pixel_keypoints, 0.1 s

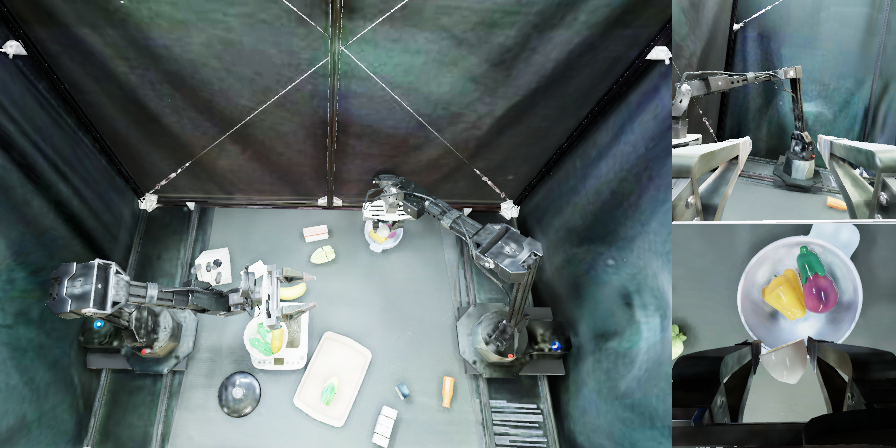R 140 17 1238, -10 47 87, 99 0 11, 36. L -57 155 963, 97 -18 -16, 6 83 -55, 60. Camera 1217, 3 -43 -90

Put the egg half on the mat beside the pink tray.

R555478498538509498555509498 L428611500476624500475577500
